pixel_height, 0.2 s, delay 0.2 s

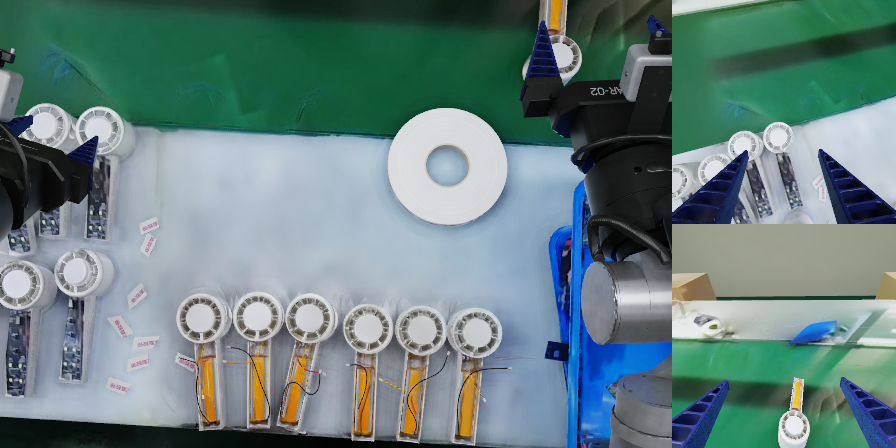R 249 781 326, -7 25 96, 100 3 7, 103. L -272 828 237, 23 73 64, 95 -3 -31, 69. Camera 1005, 0 99 17, 100 0 0

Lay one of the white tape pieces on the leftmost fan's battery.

L115207103454502517464
